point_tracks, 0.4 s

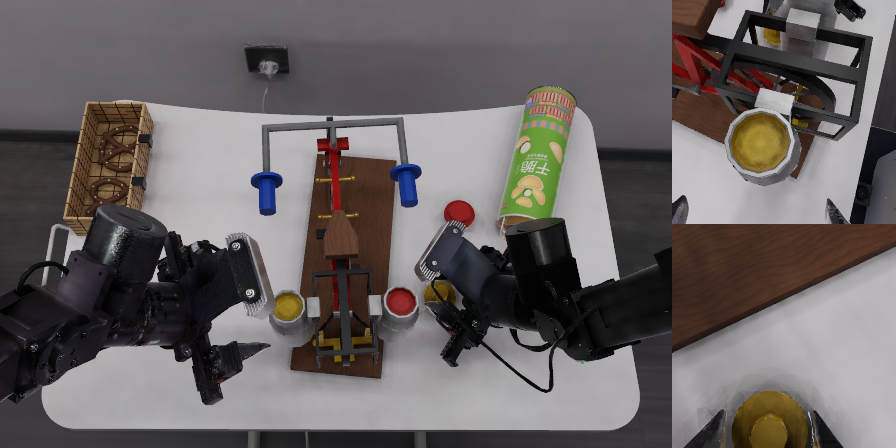R 132 86 887, -53 0 85, 56 -75 35, 42. L -87 94 731, 65 11 75, 31 86 -40, 66. Camera 866, 0 -42 -91
0: (514.1, 302.6, 0.785)
1: (429.6, 313.1, 0.876)
2: (454.9, 274.0, 0.897)
10: (150.8, 315.2, 0.641)
11: (261.8, 355.9, 0.714)
12: (239.5, 278.9, 0.748)

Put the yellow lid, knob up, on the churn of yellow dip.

0: (514.4, 301.7, 0.786)
1: (438.1, 299.2, 0.884)
2: (446.3, 286.5, 0.891)
10: (150.8, 315.2, 0.641)
11: (261.9, 356.1, 0.714)
12: (239.4, 278.7, 0.748)
